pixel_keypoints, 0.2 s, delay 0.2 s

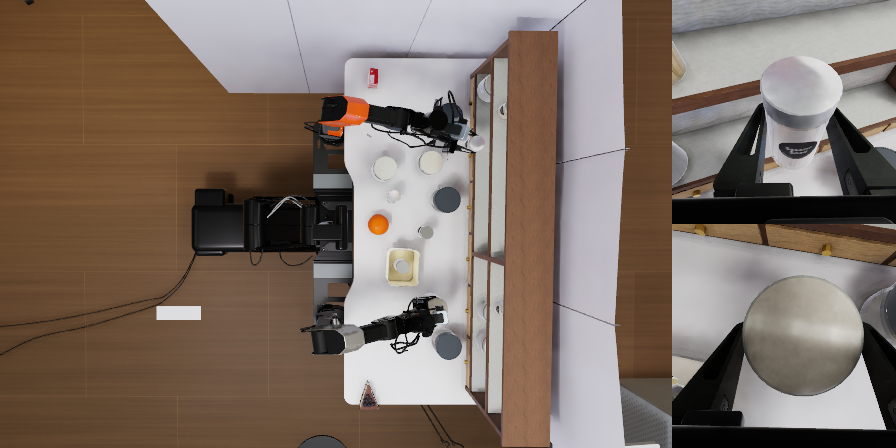R 322 277 1872, 68 -12 72, 16 99 2, 76. L 409 -235 1706, 91 29 29, -31 95 2, 42. Camera 2001, 1 3 -100

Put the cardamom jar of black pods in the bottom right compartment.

R568652499592632499588669498 L608385475644408475647384475
